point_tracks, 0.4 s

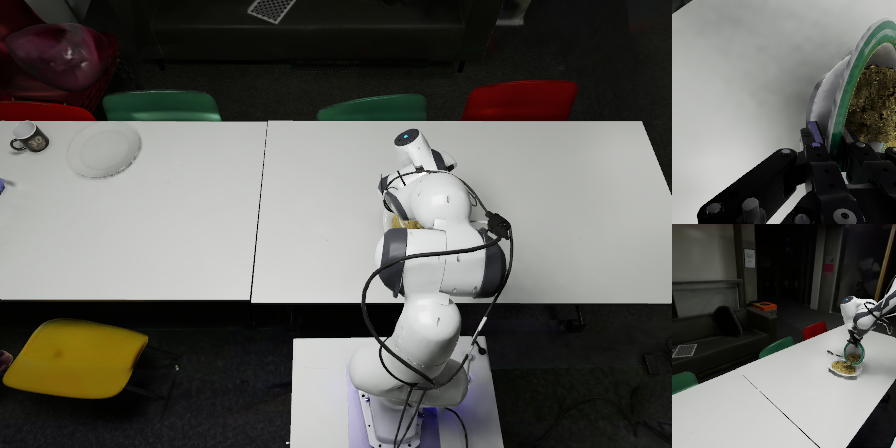R 333 -38 1335, 45 53 72, -84 -3 55, 14. Camera 1364, 0 -45 -89
0: (432.0, 188.8, 1.249)
1: (448.5, 211.8, 1.326)
2: (437.9, 211.6, 1.345)

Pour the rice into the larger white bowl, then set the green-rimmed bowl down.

0: (412.1, 182.5, 1.276)
1: (437.1, 203.5, 1.333)
2: (431.7, 204.6, 1.348)
